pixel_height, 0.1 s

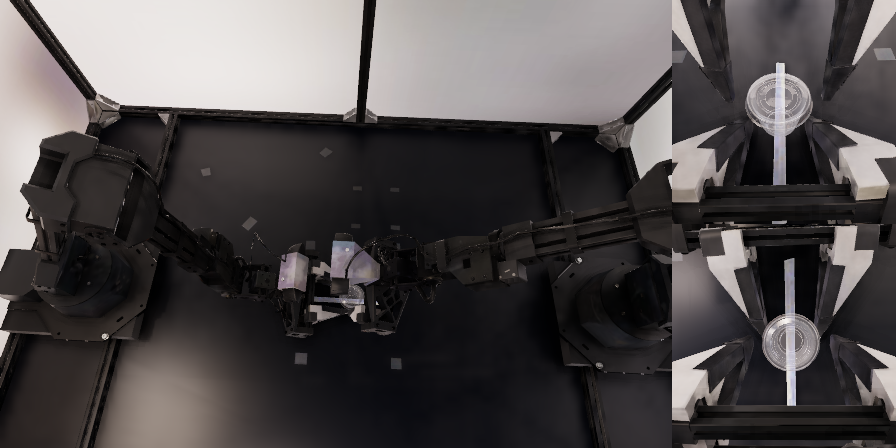R 33 735 207, -47 88 3, 7 0 100, 60. L 17 768 207, 90 43 -4, -5 1 -100, 41. Camera 782, 0 91 43, 100 0 0

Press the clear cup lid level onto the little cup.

R363291071500500500501 L345299013500500500519
